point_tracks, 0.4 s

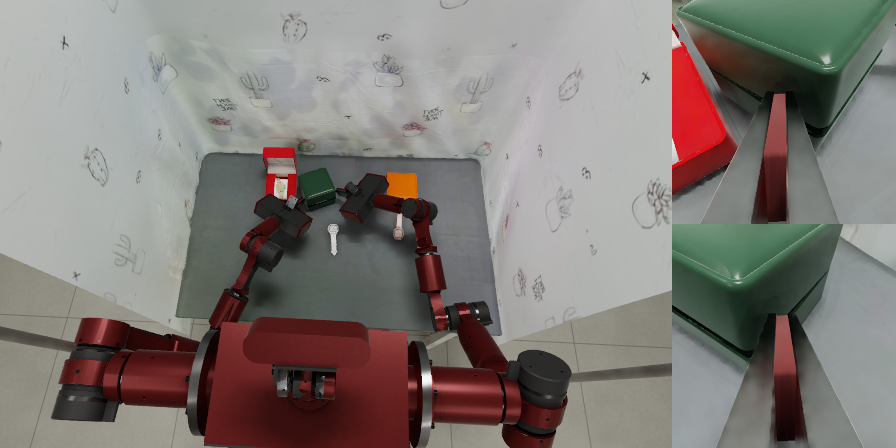R 14 -104 1382, -68 -21 70, 57 -76 32, 0. L -113 -70 1363, 42 -42 81, 85 50 -19, 0. Camera 1300, 1 -38 -92
0: (367.2, 198.3, 1.298)
1: (338.7, 194.4, 1.379)
2: (342.1, 189.9, 1.385)
10: (281.4, 217.3, 1.266)
11: (303.5, 203.8, 1.361)
12: (298.4, 200.8, 1.365)

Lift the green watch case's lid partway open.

0: (365.7, 190.2, 1.278)
1: (336.6, 186.5, 1.358)
2: (340.0, 181.9, 1.364)
10: (277.8, 209.3, 1.248)
11: (300.7, 195.9, 1.342)
12: (295.5, 192.9, 1.346)
